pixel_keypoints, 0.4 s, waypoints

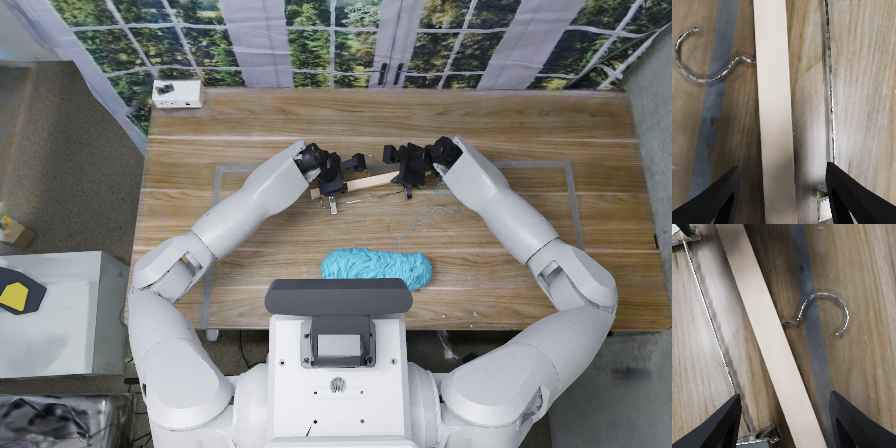R 164 -146 1399, -53 12 84, 13 -97 22, 55. L 15 -116 1407, 41 21 89, 17 94 -30, 55. Camera 1371, 1 -30 -95

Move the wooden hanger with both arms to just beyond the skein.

R604383514589433516581393521 L487419501508459500503418502
